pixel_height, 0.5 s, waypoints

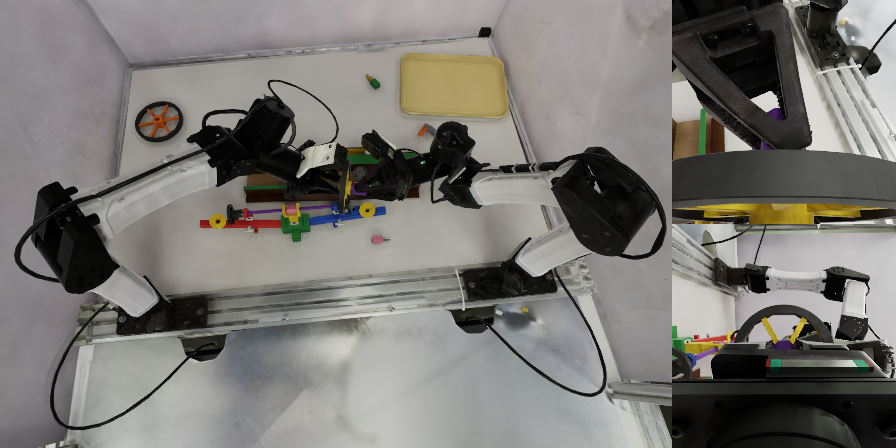R 38 656 322, -94 1 -34, -1 -100 1, 21. L -11 657 330, 83 55 -13, -15 -1 -99, 26. Camera 885, -1 93 36, 100 2 0

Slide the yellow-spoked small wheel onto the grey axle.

R361187234502501501479 L335187230500501499518
